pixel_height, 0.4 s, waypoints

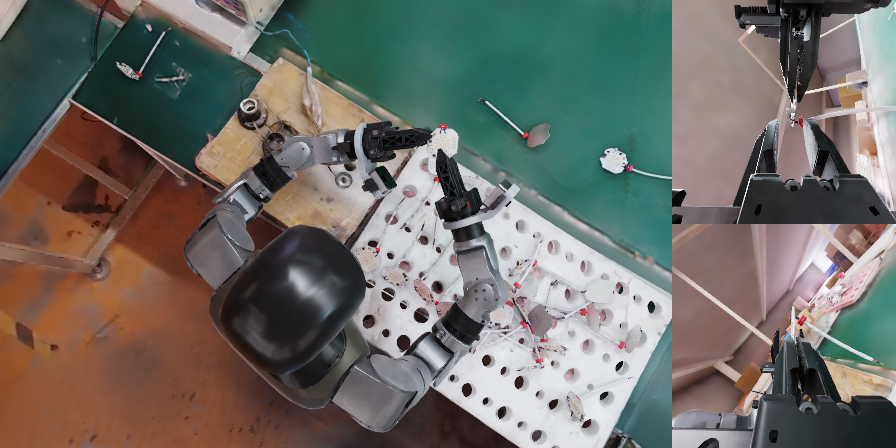R 161 756 238, -34 -25 91, 47 79 39, 2. L 140 754 264, 87 -49 -6, 47 80 38, 25. Camera 987, 0 98 17, 100 0 0

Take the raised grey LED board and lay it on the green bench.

R443157231500499500498 L431140232501500502475
